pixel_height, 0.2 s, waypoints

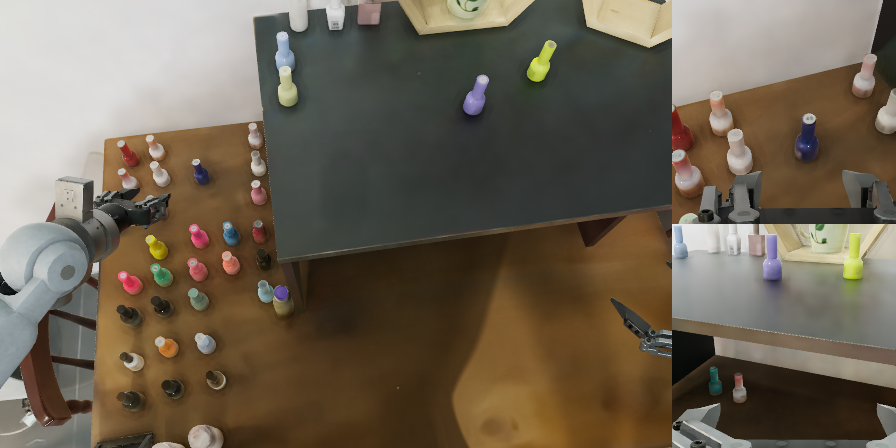R 417 698 242, -49 28 82, 86 1 51, 102. L -323 828 447, 14 69 71, 98 -1 -18, 56. Camera 995, 0 91 42, 100 0 0

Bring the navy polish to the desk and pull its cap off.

L163185147493501503491
